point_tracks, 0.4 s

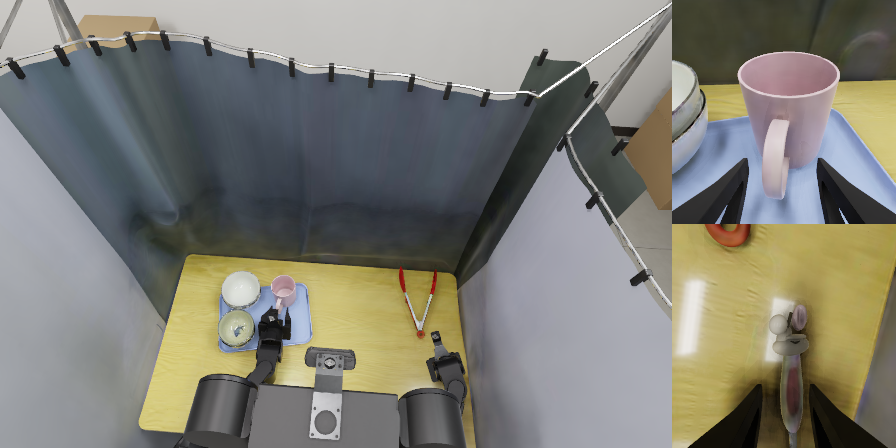R 340 447 1318, 15 24 96, 95 -29 -8, 33. L -188 286 1377, 7 -63 77, 100 9 -1, 49. Camera 1357, 2 -57 -82
0: (446.8, 368.1, 1.203)
1: (434.7, 366.8, 1.320)
2: (451.0, 362.5, 1.316)
10: (272.6, 340.8, 1.284)
11: (289.8, 311.1, 1.376)
12: (269.1, 309.1, 1.377)

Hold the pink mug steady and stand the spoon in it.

0: (447.5, 366.2, 1.203)
1: (435.4, 364.9, 1.320)
2: (451.5, 360.2, 1.316)
10: (274.3, 339.7, 1.286)
11: (286.5, 309.5, 1.378)
12: (275.6, 308.6, 1.379)
